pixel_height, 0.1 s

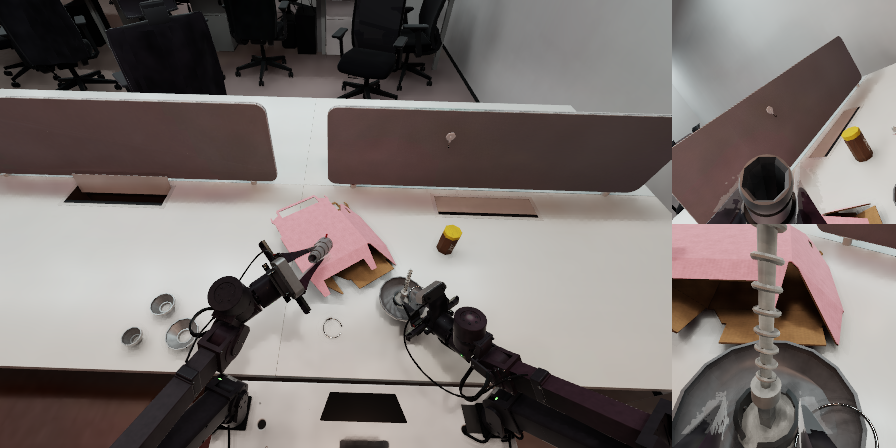R 208 723 345, -51 36 78, 83 0 55, 40. L -36 522 347, 80 -17 57, 56 55 -62, 26. Camera 817, 1 77 64, 100 -2 0

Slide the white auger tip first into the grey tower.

R406295091500500500501 L315255296500500500489
